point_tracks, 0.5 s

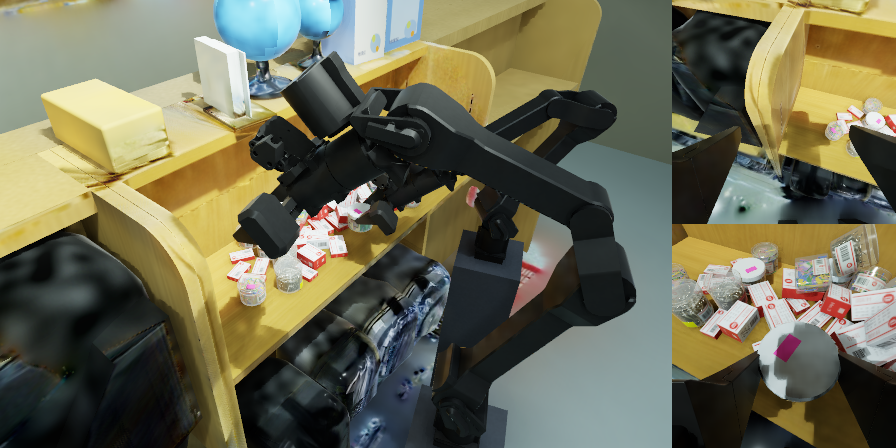R 59 -24 1041, -75 40 53, 24 -58 78, 52. L -96 -11 604, -72 35 59, 35 -55 76, 86. Camera 697, 0 -80 -60
0: (408.7, 188.6, 0.978)
1: (359.8, 222.6, 1.013)
2: (366.1, 204.1, 1.069)
10: (327.8, 175.6, 0.533)
11: (278.7, 194.0, 0.644)
12: (238.7, 239.2, 0.564)

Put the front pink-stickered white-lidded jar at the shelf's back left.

0: (399.7, 185.7, 0.948)
1: (349.8, 219.9, 0.986)
2: (356.6, 202.4, 1.037)
10: (327.6, 175.6, 0.533)
11: (278.5, 194.1, 0.644)
12: (238.6, 239.2, 0.564)
